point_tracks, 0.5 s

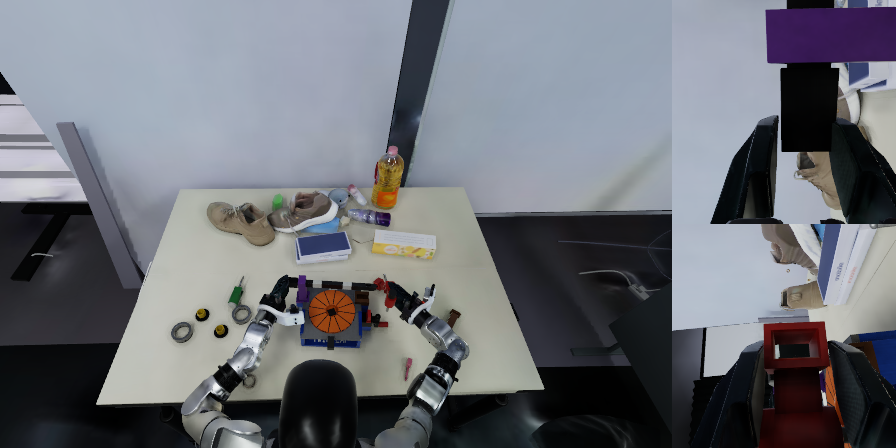R 149 182 959, -63 -58 52, -6 71 70, 33. L -136 161 951, 35 -69 63, -4 66 75, 26. Camera 987, 3 -66 -75
0: (422.3, 320.5, 0.896)
1: (391.3, 283.7, 0.941)
2: (388.0, 294.8, 0.978)
10: (266.1, 320.0, 0.875)
11: (287.4, 286.6, 0.968)
12: (286.2, 277.7, 0.934)

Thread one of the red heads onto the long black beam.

0: (420.4, 318.7, 0.894)
1: (387.6, 285.9, 0.948)
2: (386.5, 290.0, 0.963)
10: (266.1, 320.0, 0.875)
11: (287.1, 284.2, 0.958)
12: (286.6, 280.3, 0.943)
